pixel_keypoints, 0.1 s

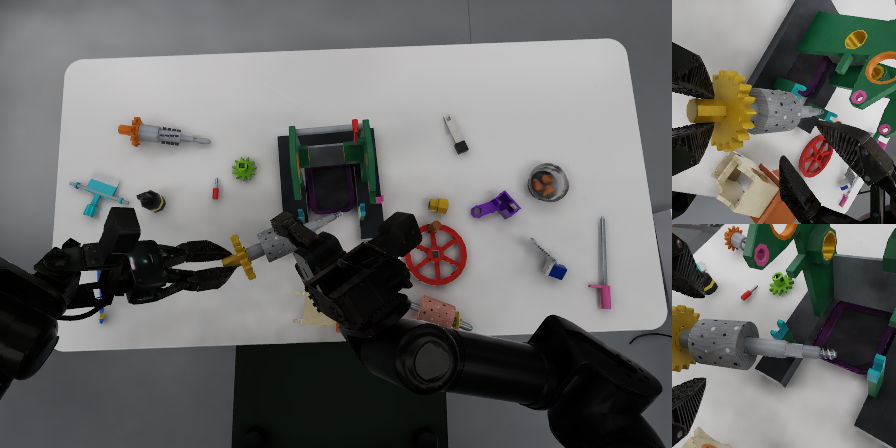R -84 36 737, -49 -17 86, 39 83 39, 73. L -184 66 763, 76 -4 65, 44 77 -47, 22. Camera 867, -1 -17 -99

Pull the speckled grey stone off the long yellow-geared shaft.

R481546521438494525459562512 L322569500396568504390548496
